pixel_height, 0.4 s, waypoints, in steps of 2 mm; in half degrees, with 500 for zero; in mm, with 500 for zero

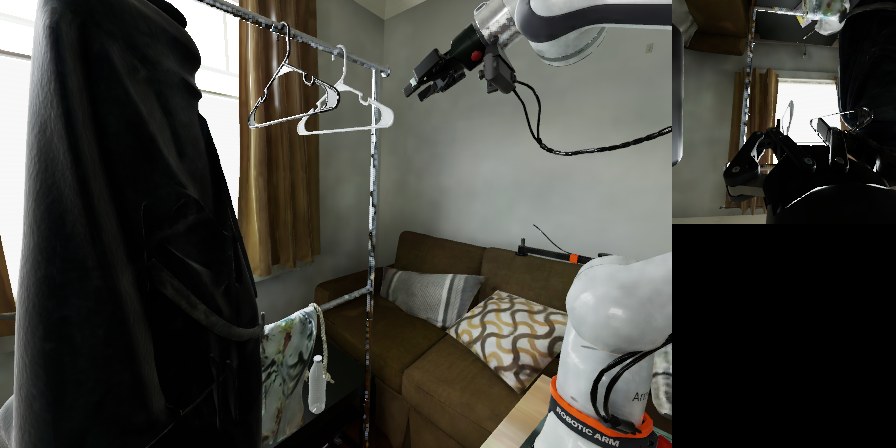R 185 -187 701, -64 47 61, -69 0 -72, 66. Camera 833, 0 17 99, 100 0 0

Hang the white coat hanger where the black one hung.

done
